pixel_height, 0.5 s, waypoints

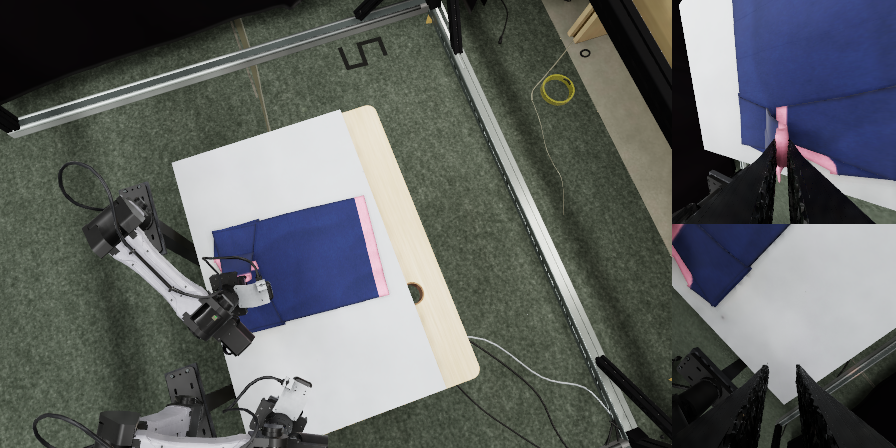R -114 1088 -138, -1 96 30, 90 14 -41, 31. L -225 1130 139, 17 85 50, 21 46 -86, 11. Camera 1218, 0 97 24, 100 0 0

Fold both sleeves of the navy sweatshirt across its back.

R283405130501500500499 L248288073497501493528
